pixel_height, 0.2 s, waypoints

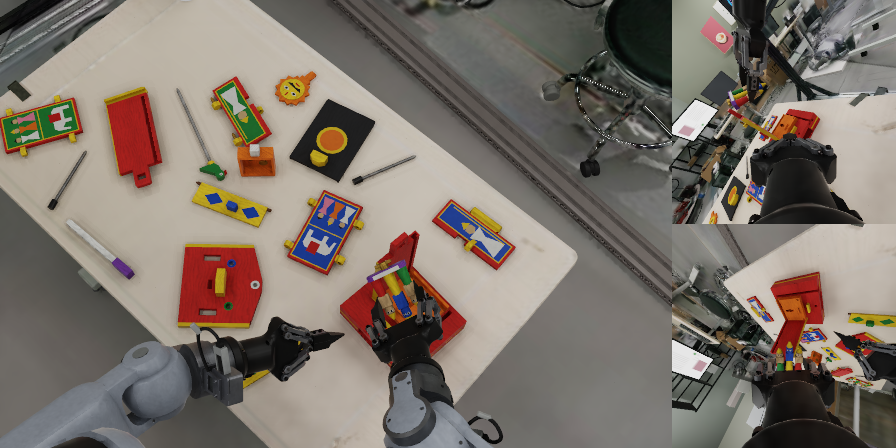R 86 1112 406, -7 56 82, -88 35 -31, 56. L 5 1216 378, 84 42 34, -1 64 -77, 0. Camera 1335, 0 91 42, 100 0 0

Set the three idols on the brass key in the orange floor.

R404279237491519531485 L340324111468482494500
